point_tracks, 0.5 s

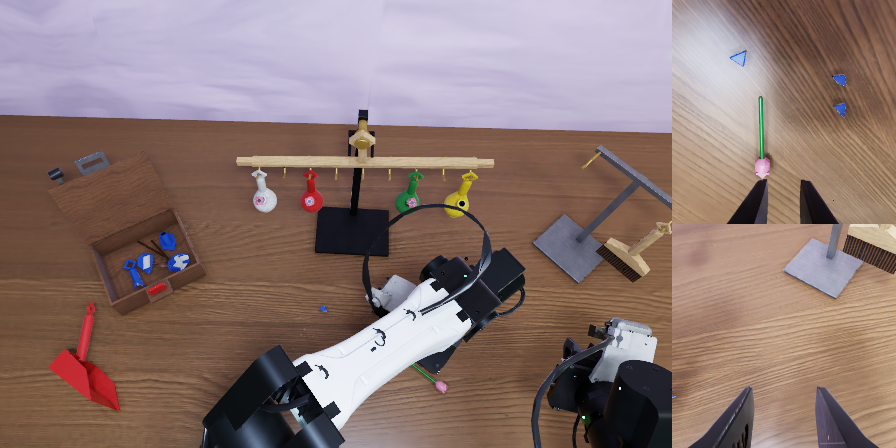R 329 169 659, 18 -41 90, 97 23 -9, 29. L 141 181 748, 2 42 91, 63 -71 31, 18. Camera 849, 2 -47 -88
0: (608.9, 417.8, 0.552)
1: (561.9, 345.4, 0.661)
2: (599.1, 354.7, 0.657)
10: (441.8, 324.1, 0.639)
11: (435.3, 332.6, 0.754)
12: (421.0, 352.3, 0.742)

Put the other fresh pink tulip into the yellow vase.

0: (623.9, 439.5, 0.548)
1: (569.4, 366.0, 0.659)
2: (607.4, 373.7, 0.656)
10: (440.0, 335.1, 0.658)
11: (430.7, 347.5, 0.771)
12: (417.3, 366.9, 0.756)
